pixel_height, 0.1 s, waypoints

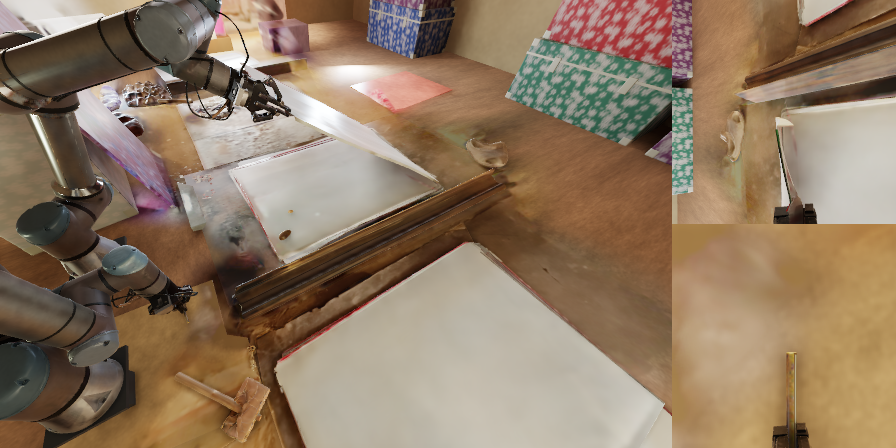R -520 815 316, 0 100 0, -79 0 -62, 6. L -151 330 730, 73 58 37, -52 82 -26, 10. Camera 845, 1 76 65, 100 -1 0

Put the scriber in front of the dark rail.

R180309030500500500494 L285111516500500500490
